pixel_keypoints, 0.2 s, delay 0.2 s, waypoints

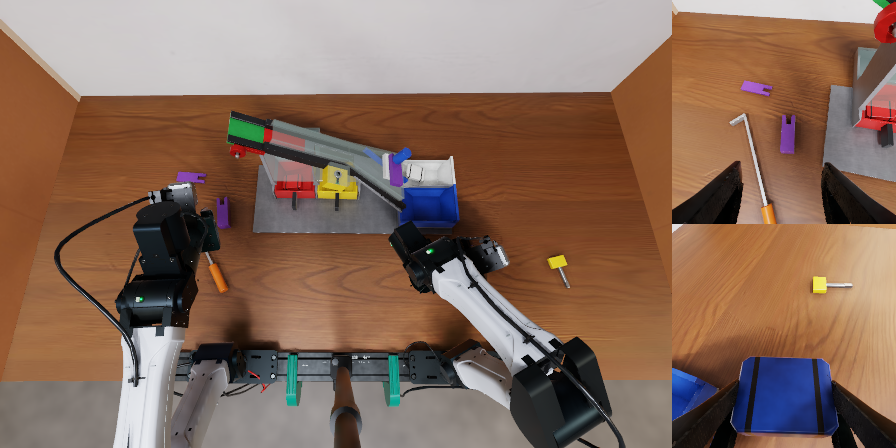R 303 75 754, 78 -11 62, 30 93 -21, 51. L -274 -18 680, -19 -50 85, 98 -14 14, 48. Camera 891, -1 -32 -95

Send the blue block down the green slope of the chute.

R589557459617523464624544478 L344562515375503510342511519
